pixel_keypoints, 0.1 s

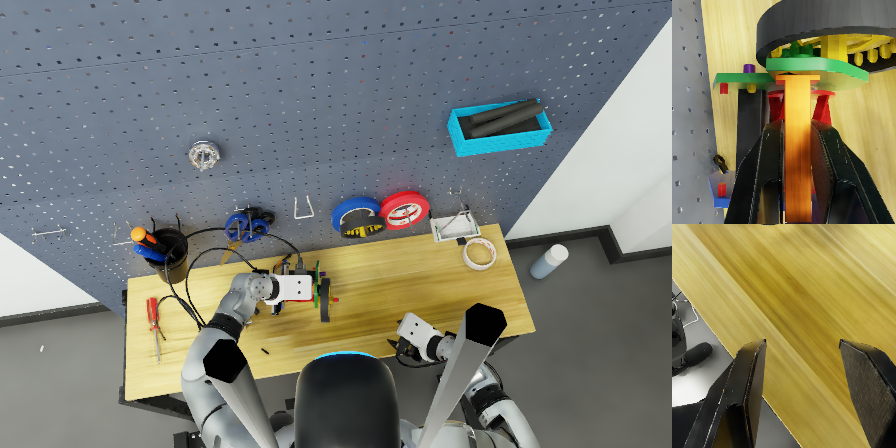R 131 236 1037, -64 -11 76, 51 -80 31, 41. L -78 145 1063, 54 12 83, 1 99 -15, 13. Camera 1128, 1 -43 -90

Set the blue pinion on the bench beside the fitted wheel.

R616695498565681503583645504 L430596500465604501465590499
